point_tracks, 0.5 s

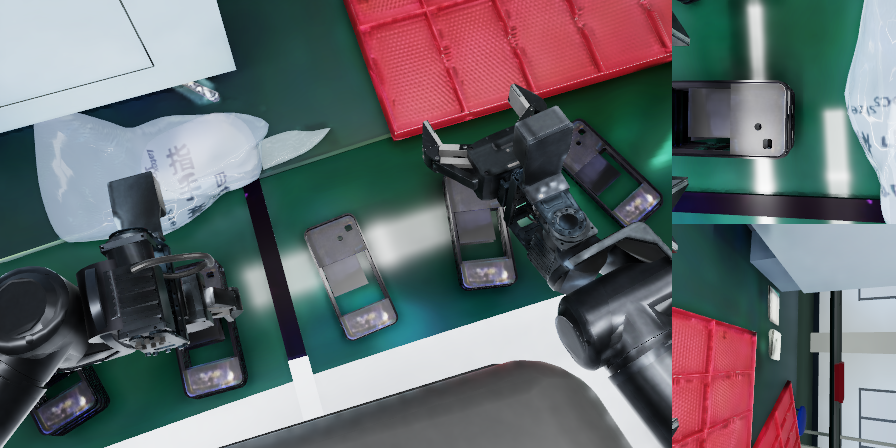R 149 -145 820, -39 -78 48, 91 -39 11, 107. L -172 114 807, 0 28 96, 97 -25 7, 92. Camera 907, 0 -28 -96
0: (514.9, 177.8, 0.762)
1: (414.1, 121.9, 0.813)
2: (509.8, 81.9, 0.827)
10: (163.7, 304.3, 0.692)
11: (235.4, 309.3, 0.811)
12: (140.7, 334.4, 0.803)

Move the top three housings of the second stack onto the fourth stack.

0: (514.9, 177.8, 0.762)
1: (414.0, 121.9, 0.813)
2: (509.7, 81.9, 0.827)
10: (176.8, 308.2, 0.721)
11: (244.5, 312.5, 0.840)
12: (153.8, 336.7, 0.832)
